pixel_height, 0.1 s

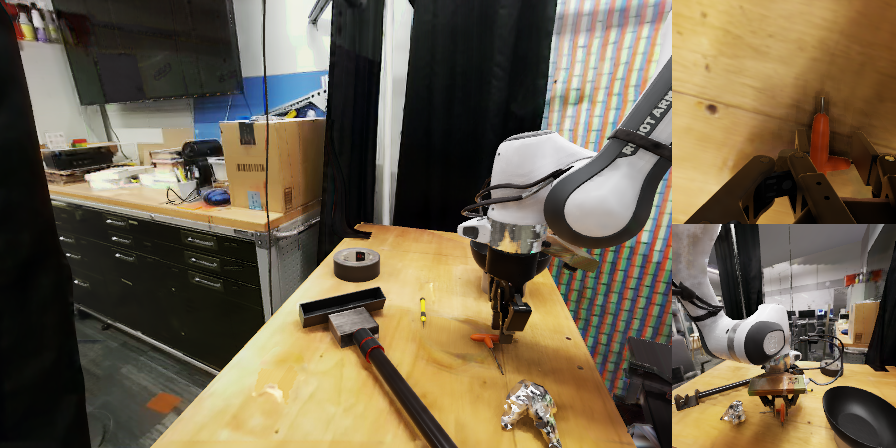R 283 393 522, 0 100 0, -12 0 -99, 38. Camera 420, -1 32 95, 100 4 0

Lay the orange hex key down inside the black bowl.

R500337012500500500499
